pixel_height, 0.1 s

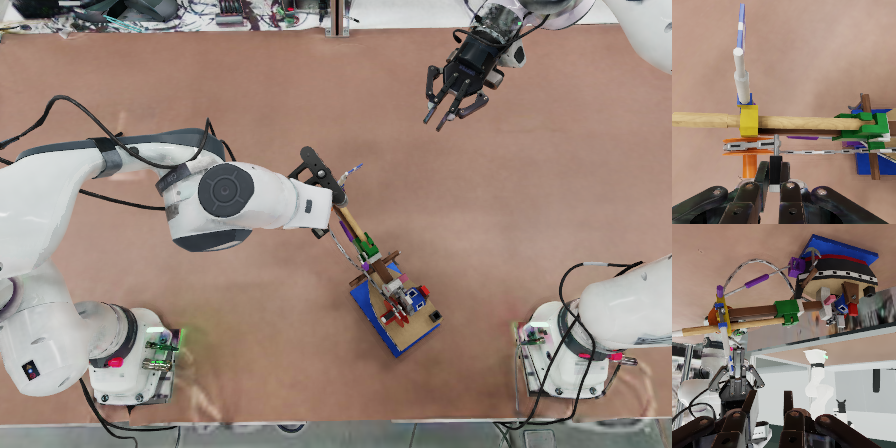R 190 668 459, -55 40 -74, 81 2 -59, 22. L -42 768 307, 29 91 30, 57 9 -82, 10. Camera 1042, -1 94 34, 100 1 0

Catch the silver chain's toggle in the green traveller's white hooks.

R435121374500500500499 L320214265499501501490
